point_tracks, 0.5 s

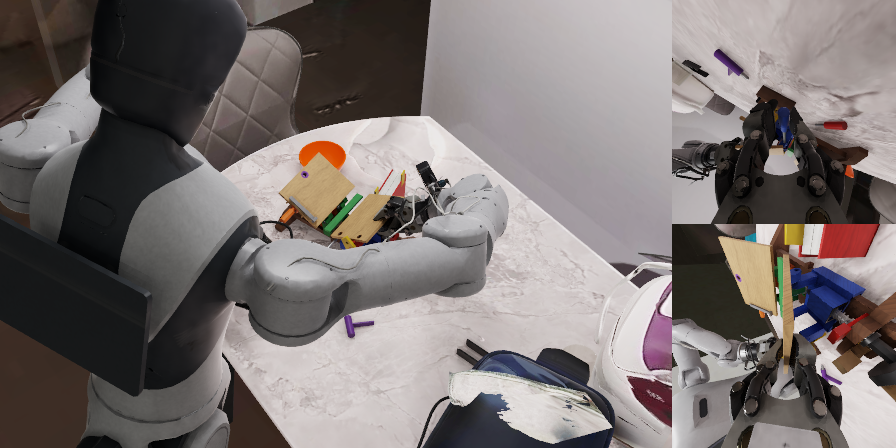R 89 -10 1757, -76 10 65, 49 74 46, 7. L -80 117 1753, 61 55 57, -64 -9 76, 14. Camera 1398, 0 -69 -72
0: (425.3, 213.1, 1.680)
1: (375.1, 214.4, 1.751)
2: (381.2, 224.2, 1.764)
10: (259.8, 249.3, 1.684)
11: (292.8, 278.5, 1.766)
12: (302.8, 280.7, 1.740)

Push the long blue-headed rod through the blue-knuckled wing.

0: (424.9, 213.2, 1.680)
1: (375.5, 215.7, 1.753)
2: (379.9, 222.8, 1.762)
10: (264.8, 242.8, 1.692)
11: (299.5, 272.6, 1.768)
12: (305.3, 273.8, 1.753)
